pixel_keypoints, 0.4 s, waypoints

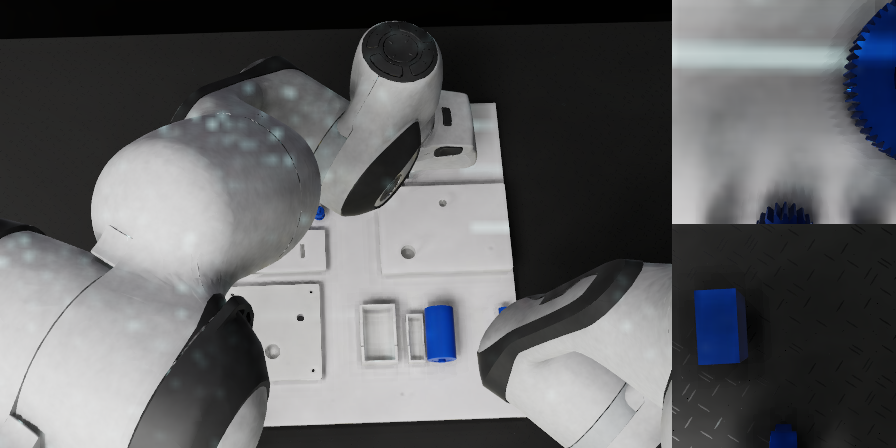R 296 170 981, 0 33 94, 100 -7 2, 28. L 57 -63 1061, 0 32 95, 100 -5 2, 40. Camera 1006, 0 -33 -95

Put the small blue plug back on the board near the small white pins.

R800698500747732500785727500 L553357499574419499522423499
